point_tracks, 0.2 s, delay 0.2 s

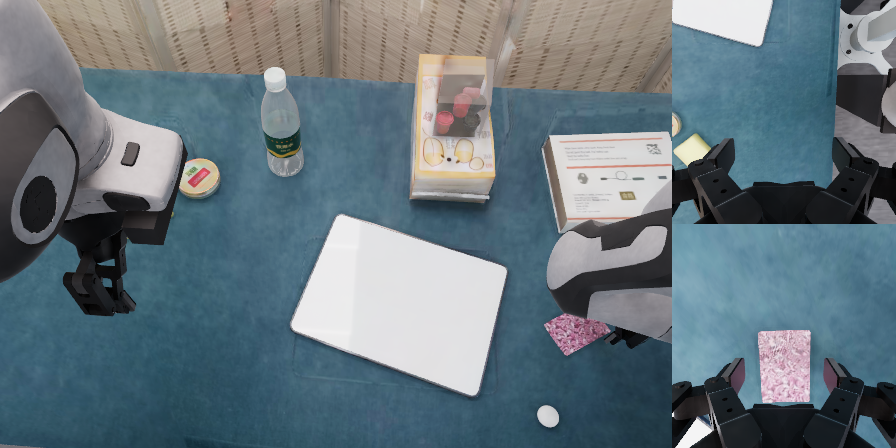R 378 130 838, 1 51 86, 43 78 -46, 70. L -204 41 589, 3 51 86, -8 86 -51, 85. Camera 832, 0 -51 -86
0: (631.7, 278.3, 0.735)
1: (576.3, 287.8, 0.859)
2: (615.9, 340.2, 0.818)
10: (89.9, 199.3, 0.486)
11: (122.1, 311.7, 0.563)
12: (148.9, 220.0, 0.616)

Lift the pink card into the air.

0: (627.9, 280.8, 0.744)
1: (573.4, 289.9, 0.868)
2: (612.8, 341.7, 0.827)
